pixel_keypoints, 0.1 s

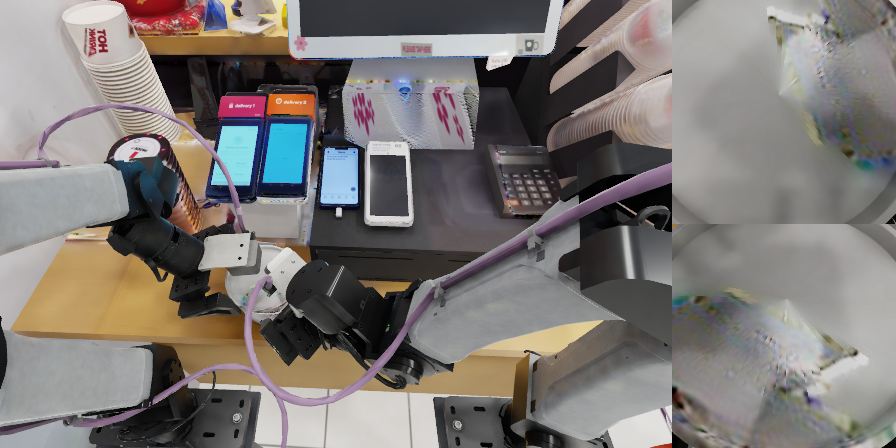R -76 124 548, -61 0 79, 62 -62 48, 82. L -156 95 559, 50 51 70, 4 80 -60, 83. Camera 561, -2 -62 -79

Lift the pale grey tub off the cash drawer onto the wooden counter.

R497641507422647498471573500 L339544505399639501405556500
